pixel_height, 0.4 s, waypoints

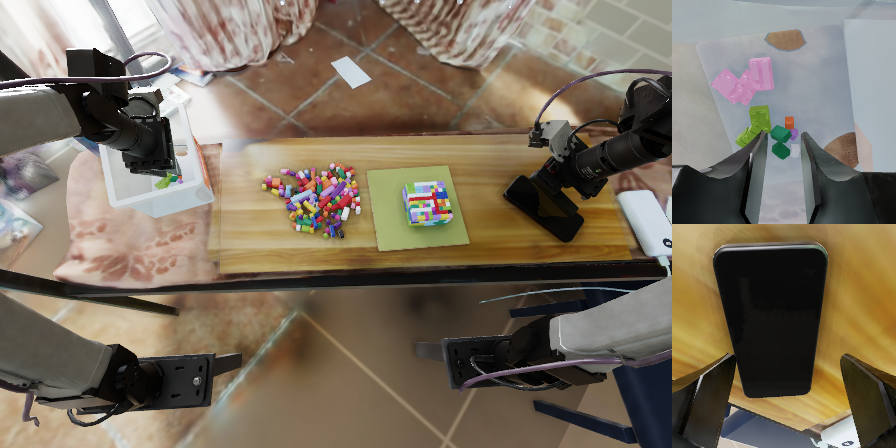R 471 514 274, -11 98 18, 70 -5 71, 87. L -343 526 332, -4 92 39, 99 0 11, 28. Camera 557, 2 93 37, 100 -3 0

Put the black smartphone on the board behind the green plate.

R552198036499499503501 L146156109510500501501
